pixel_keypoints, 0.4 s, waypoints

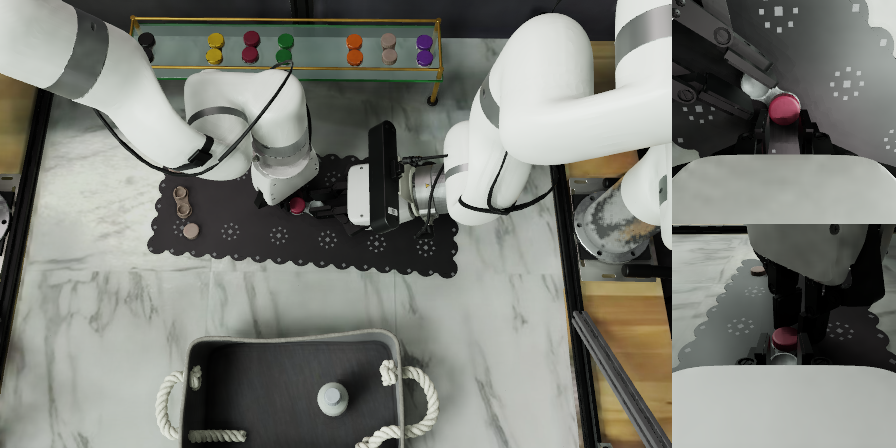R -29 -34 1025, -94 11 33, 1 -94 34, 22. L -75 -46 1036, 1 34 94, -79 58 -21, 27. Camera 978, -1 -34 -94

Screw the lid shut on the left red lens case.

R552456501483495497483441505 L451414498447470499467449497
